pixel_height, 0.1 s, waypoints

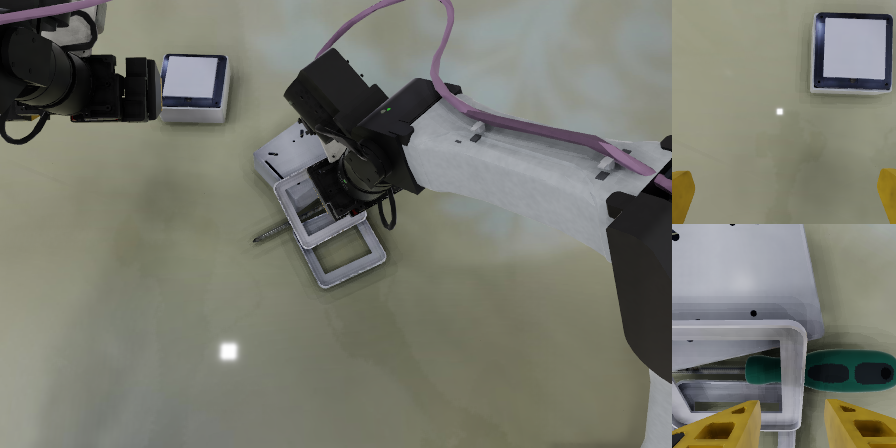R 18 672 368, -12 93 34, 86 -7 50, 32. L -257 581 425, -2 88 47, 100 1 3, 94. Camera 730, 0 90 43, 100 0 0

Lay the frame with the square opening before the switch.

R350184045501502502499 L096097149500501501501
